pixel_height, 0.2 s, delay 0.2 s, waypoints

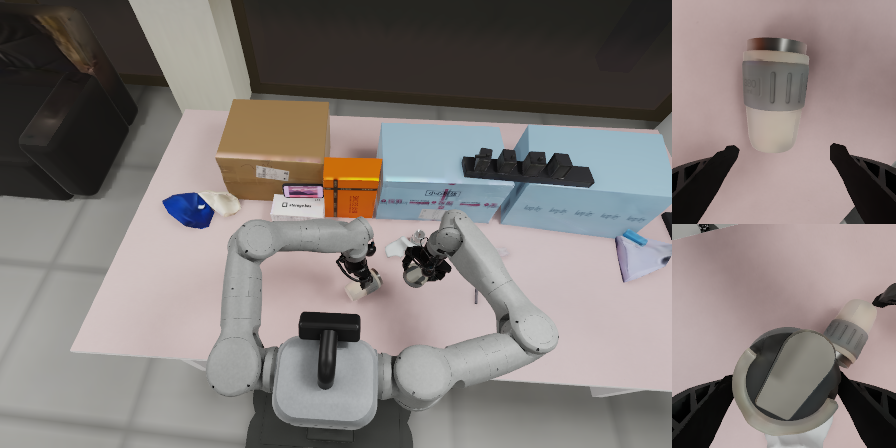R 260 1147 470, -23 96 -12, -90 -17 40, 77. L 70 1226 488, 7 99 -16, 58 -17 -80, 82. Camera 1358, 0 87 50, 100 0 0

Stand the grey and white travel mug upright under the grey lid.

R422276209509489486459 L360279123506507516501
